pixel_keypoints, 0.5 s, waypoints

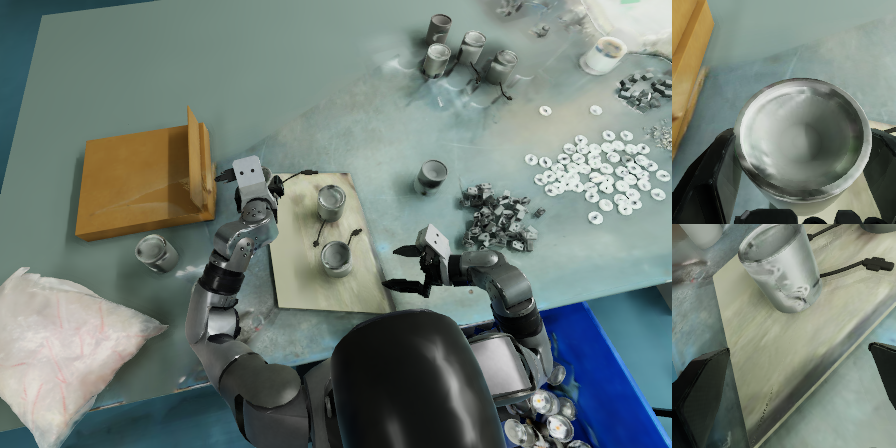R 113 85 661, -85 6 52, 37 -63 68, 80. L -159 -88 701, -15 -55 82, 98 -20 5, 61. Camera 712, 0 -41 -91

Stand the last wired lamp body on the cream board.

R619565500550595497563538503 L444485589455439573436442577
